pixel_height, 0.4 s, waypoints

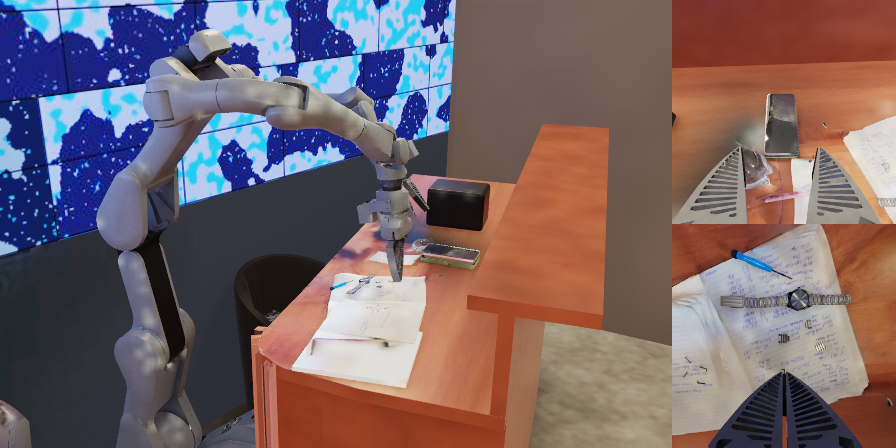R 163 785 1740, 8 99 -11, 44 6 90, 0. L 247 700 2018, 53 81 -25, -41 -1 -91, 95. Camera 837, 0 34 94, 100 0 0

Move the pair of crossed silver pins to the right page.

R393293051499501499499 L419212137500500500501
